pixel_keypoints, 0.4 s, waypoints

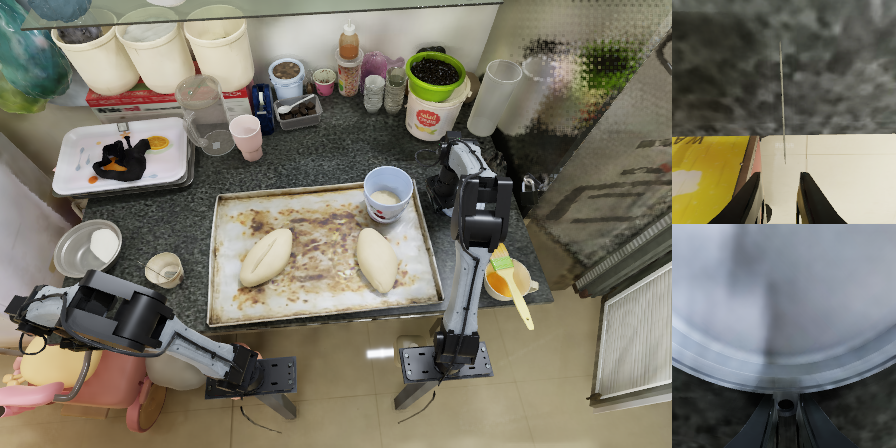R 296 -50 1135, 0 52 86, 36 80 -48, 12. L -548 284 931, 0 53 85, 100 -5 4, 18. Camera 964, -1 -51 -86

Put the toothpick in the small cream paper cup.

R611439502599473499603481504 L251656526288676524269679525
